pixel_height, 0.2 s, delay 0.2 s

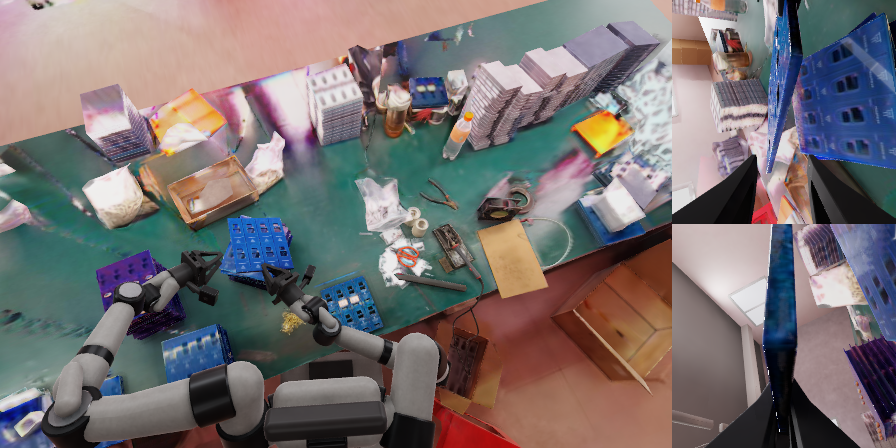R -196 1051 304, -71 2 71, -31 89 -33, 6. L -318 1010 316, 63 53 57, -29 84 -46, 30. Camera 1354, 0 92 38, 100 0 0

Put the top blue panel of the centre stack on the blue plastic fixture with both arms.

R265268303499500501494 L228255327515503502499
